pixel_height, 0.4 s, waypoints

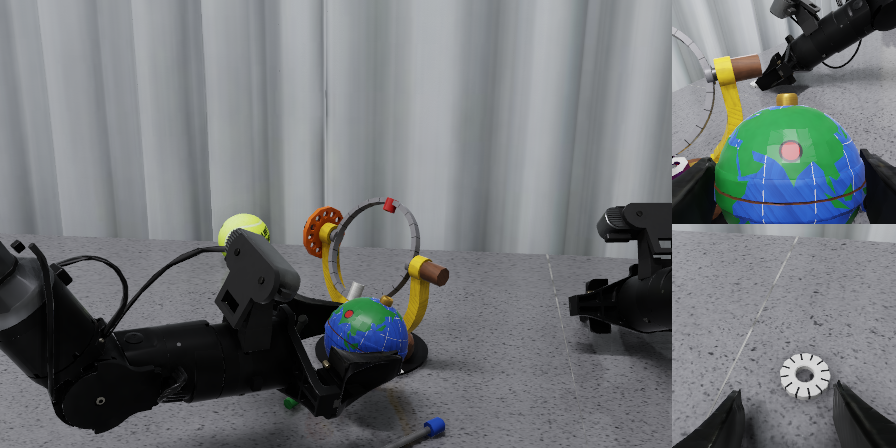R 298 374 814, -14 50 86, 99 4 14, 47. L 21 314 623, 86 12 50, 48 16 -86, 73. Camera 391, 0 32 95, 100 0 0

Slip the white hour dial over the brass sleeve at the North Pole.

R616301027500503496499 L360340077500500500460
